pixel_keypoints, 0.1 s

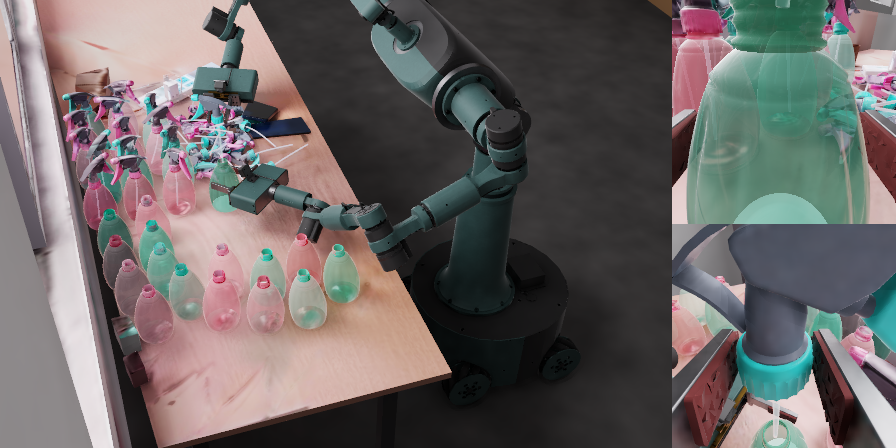R -287 -258 2090, -10 83 -55, -99 -7 9, 31. L -283 -117 2188, -88 -26 40, 48 -56 67, 70. Base. Camera 1402, 0 -77 -64

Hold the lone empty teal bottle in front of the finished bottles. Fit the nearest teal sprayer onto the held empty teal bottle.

R392293502387347503380347502 L429449500396424494385440506 B500500500
